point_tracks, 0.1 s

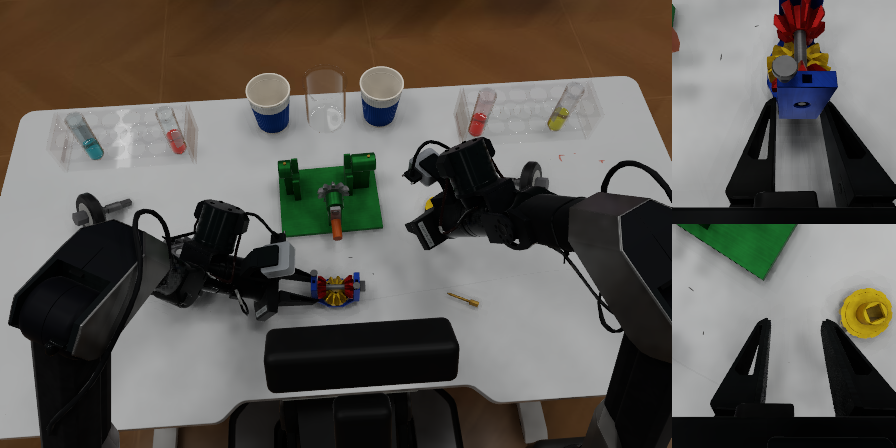R 134 -7 856, -38 3 92, 79 -51 34, 35. L -41 103 843, 87 22 44, 1 88 -47, 28. Camera 819, -1 -47 -88
0: (467.5, 216.1, 0.745)
1: (408.3, 228.3, 0.847)
2: (434.1, 210.6, 0.866)
10: (236.1, 276.3, 0.790)
11: (309.5, 305.1, 0.832)
12: (309.9, 276.0, 0.854)

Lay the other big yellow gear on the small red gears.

0: (475.5, 203.8, 0.753)
1: (425.7, 210.9, 0.865)
2: (456.5, 199.4, 0.876)
10: (235.9, 276.3, 0.790)
11: (309.5, 296.5, 0.838)
12: (309.6, 284.3, 0.848)
